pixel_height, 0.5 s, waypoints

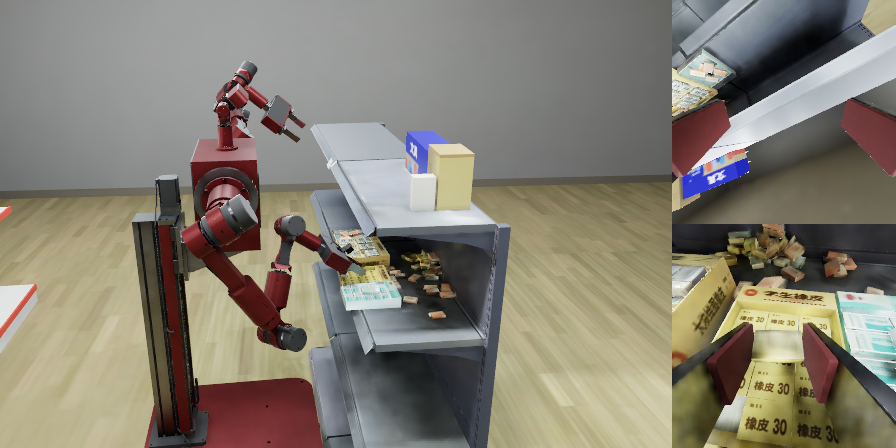R 73 772 1705, 79 57 21, 25 0 -97, 36. L -143 447 2266, 76 64 12, 17 -37 92, 92. Camera 818, 0 34 94, 100 0 0

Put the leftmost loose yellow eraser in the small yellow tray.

R359274028500500500513 L299131373500500500500
